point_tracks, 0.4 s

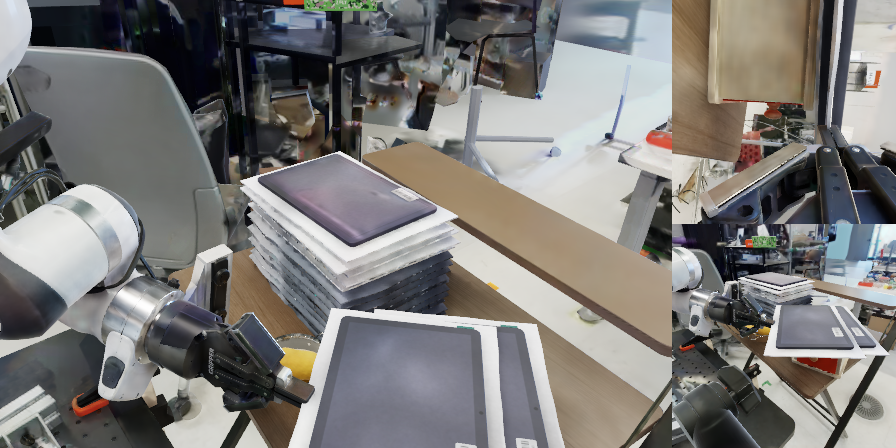R -37 175 578, 90 35 -25, 16 -82 -55, 3. Camera 572, 0 -86 -51
0: (202.2, 346.5, 0.608)
1: (298.8, 400.8, 0.585)
2: (301.7, 386.0, 0.572)

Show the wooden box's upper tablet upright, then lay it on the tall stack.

0: (200.1, 346.9, 0.605)
1: (297.3, 400.8, 0.580)
2: (299.9, 387.9, 0.569)
